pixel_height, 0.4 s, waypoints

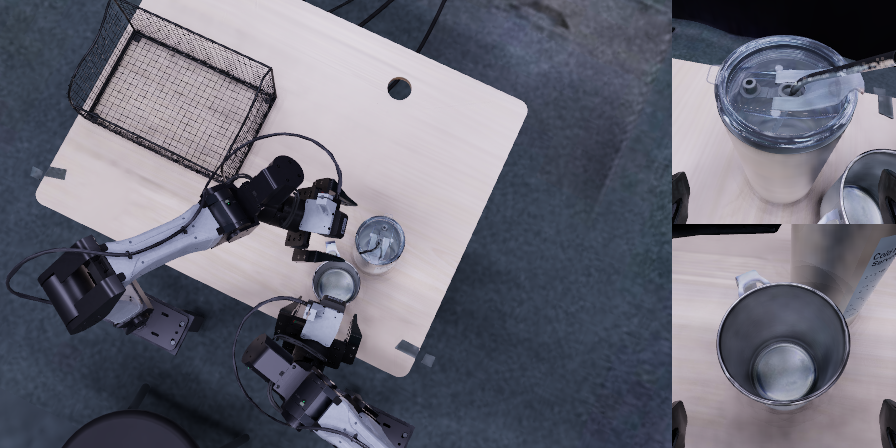R -21 1372 61, 23 66 71, 95 0 -31, 97. L 10 1333 200, 83 52 -19, -22 -2 -98, 97. Camera 1496, 0 99 16, 100 0 0

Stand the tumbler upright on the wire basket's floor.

R326312124500500500501 L379242123501499501501
